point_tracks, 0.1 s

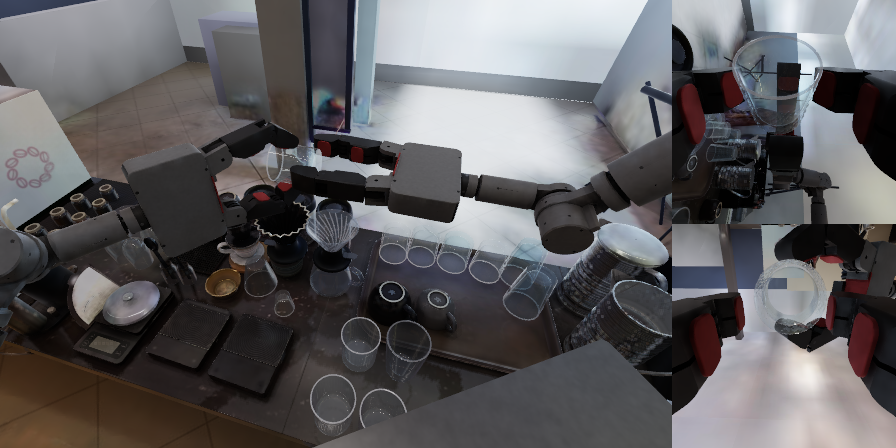R -51 -129 643, -96 -20 21, -29 65 -70, 106. L -88 -131 656, 78 -41 46, 1 -74 -68, 57. Base. Head -18 42. Camera 702, 0 -74 -68
0: (369.1, 169.2, 0.617)
1: (320.7, 144.8, 0.687)
2: (299.1, 176.8, 0.599)
10: (239.2, 180.6, 0.600)
11: (291.7, 143.0, 0.630)
12: (294.7, 175.7, 0.682)
base: (0.000, 0.000, 0.000)
head: (-0.313, 0.732)

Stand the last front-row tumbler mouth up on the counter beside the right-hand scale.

0: (384.7, 171.7, 0.612)
1: (334.5, 146.9, 0.682)
2: (314.4, 179.6, 0.594)
10: (238.6, 181.5, 0.602)
11: (291.4, 146.8, 0.635)
12: (293.8, 174.6, 0.680)
base: (0.000, 0.000, 0.001)
head: (-0.312, 0.730)
